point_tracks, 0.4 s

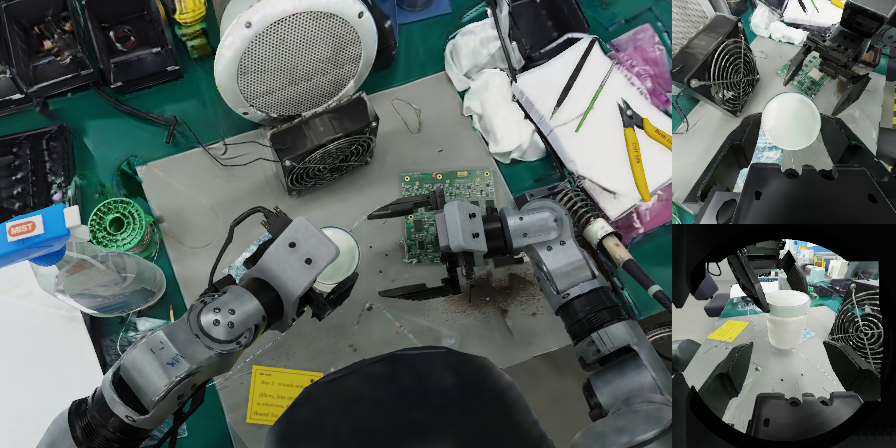R 53 33 659, -98 17 15, -12 -96 26, 81. L -7 35 624, 57 -35 75, 68 70 -20, 62. Camera 714, 0 -26 -96
0: (491.5, 235.9, 0.642)
1: (389.5, 298.1, 0.646)
2: (376.5, 210.3, 0.673)
10: (252.7, 308.1, 0.534)
11: (355.8, 284.6, 0.616)
12: (303.2, 229.6, 0.632)

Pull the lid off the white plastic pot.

0: (491.7, 239.7, 0.643)
1: (389.6, 301.4, 0.646)
2: (377.0, 213.3, 0.674)
10: (252.7, 308.1, 0.535)
11: (342.4, 270.6, 0.620)
12: (316.3, 243.3, 0.628)
